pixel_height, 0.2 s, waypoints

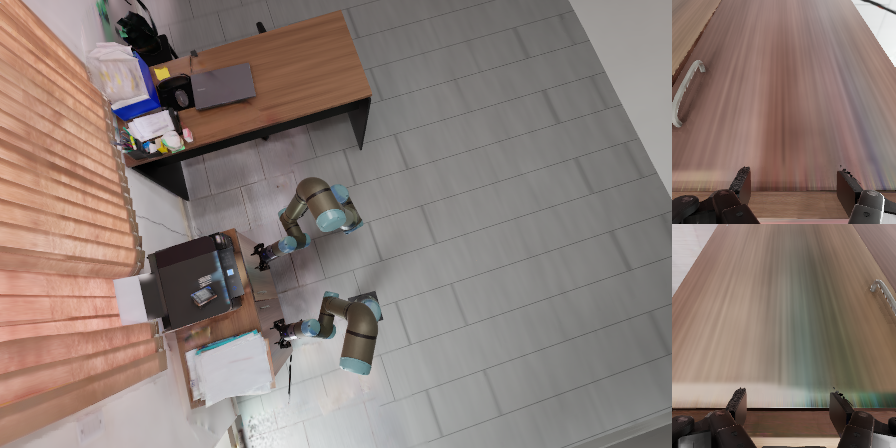R -433 1738 141, -69 69 -22, 30 0 -95, 70. L -315 1740 -237, -68 70 -22, 30 0 -95, 71. Camera 1727, 0 98 19, 100 0 0

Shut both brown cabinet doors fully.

R256261004500500500518 L275336002500500500516
